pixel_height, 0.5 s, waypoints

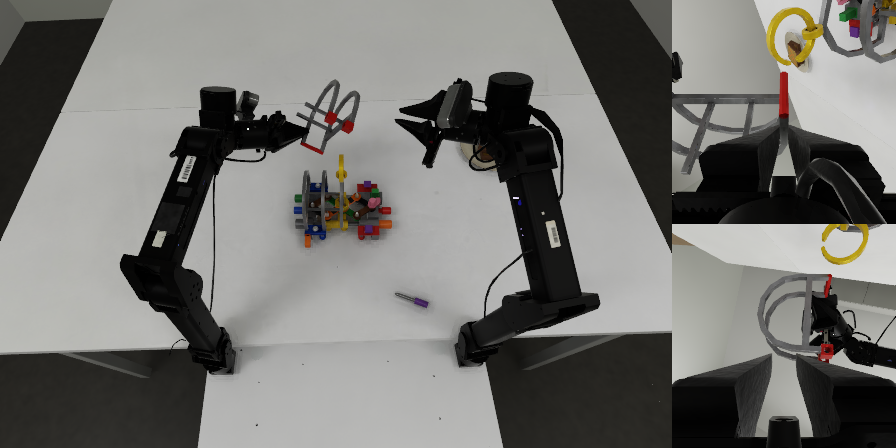R 114 530 522, -86 23 45, -39 24 -89, 21. L -84 618 568, 88 33 35, -44 84 30, 8. Camera 908, -2 87 49, 100 2 0

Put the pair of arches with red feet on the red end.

R389114374501500500499 L311139302501512493492
